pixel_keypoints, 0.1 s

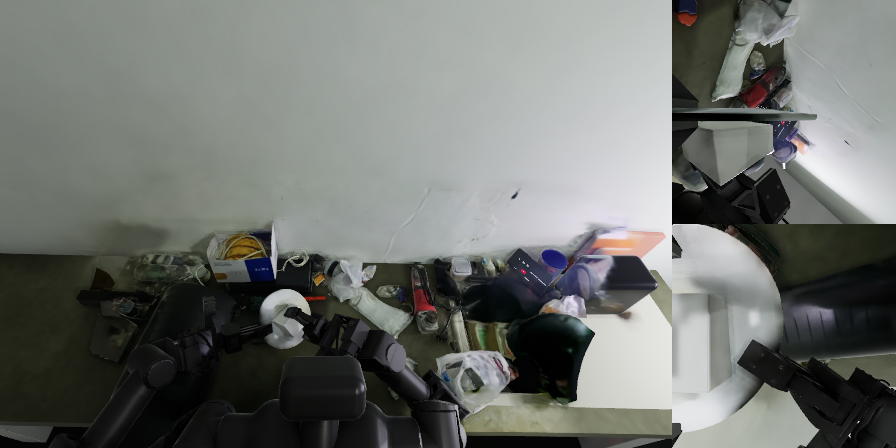R -127 286 983, -81 -3 59, -39 -73 -57, 107. L -202 303 983, 90 -13 42, 43 11 -90, 9. Camera 1206, 2 -67 -74

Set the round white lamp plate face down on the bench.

R489660500463659489449634511 L388672500432657504430653496
